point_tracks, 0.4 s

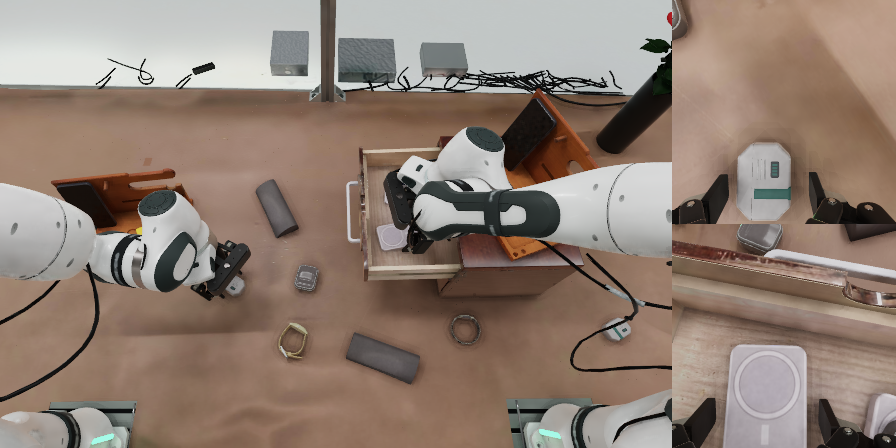R 155 25 997, -29 48 83, -19 -88 44, 86. L -265 148 1037, 18 55 82, -51 76 -40, 69. Camera 1021, 2 -45 -89
0: (423.7, 208.7, 0.898)
1: (406.4, 254.4, 0.974)
2: (395.0, 215.2, 1.020)
10: (209.2, 260.4, 0.939)
11: (218.4, 298.3, 1.019)
12: (240.4, 269.1, 1.055)

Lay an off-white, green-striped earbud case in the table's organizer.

0: (422.4, 208.7, 0.895)
1: (405.0, 254.4, 0.972)
2: (393.7, 215.0, 1.018)
10: (210.9, 260.6, 0.945)
11: (225.2, 291.6, 1.033)
12: (237.4, 275.9, 1.052)
